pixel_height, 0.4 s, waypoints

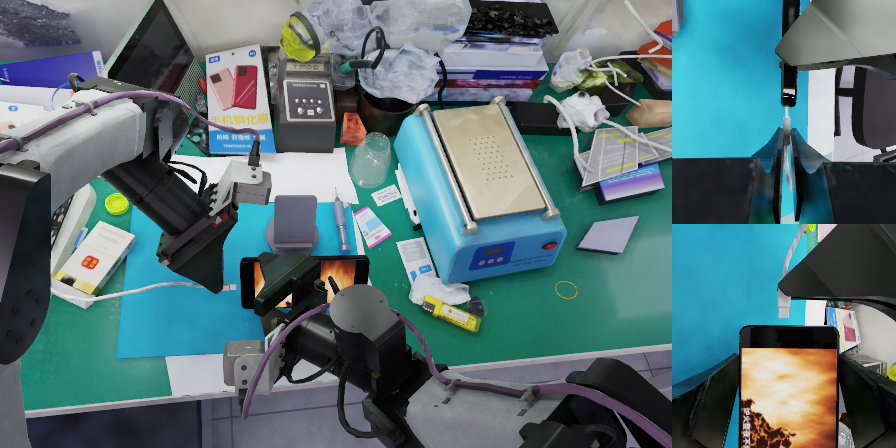R 2 654 262, -79 36 49, -6 -85 52, 78. L -58 653 270, 69 64 -33, 7 -52 -85, 5. Camera 725, 12 87 48, 99 -14 0

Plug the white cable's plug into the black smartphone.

R252289083502492505459 L236276080502501494495
